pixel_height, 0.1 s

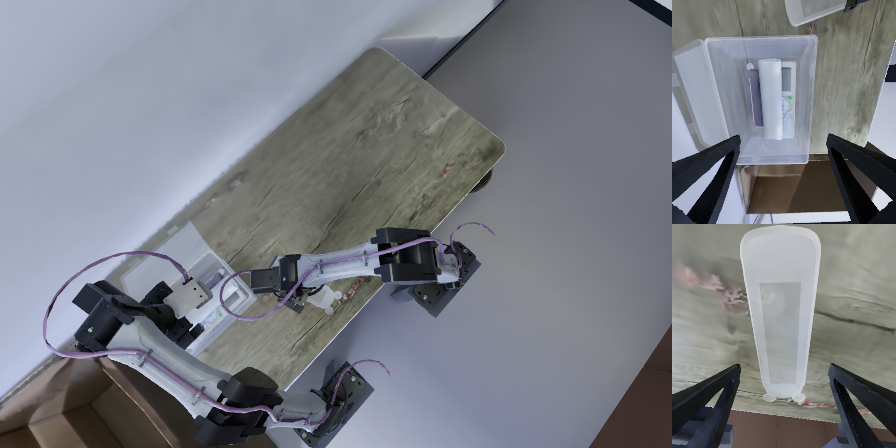R -84 950 88, 1 100 0, 49 -1 87, 88. L -334 792 9, 10 99 10, 70 0 -72, 89. Camera 990, 0 96 27, 100 0 0

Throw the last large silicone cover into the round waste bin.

R303285027504500507499 L186314199500500500501
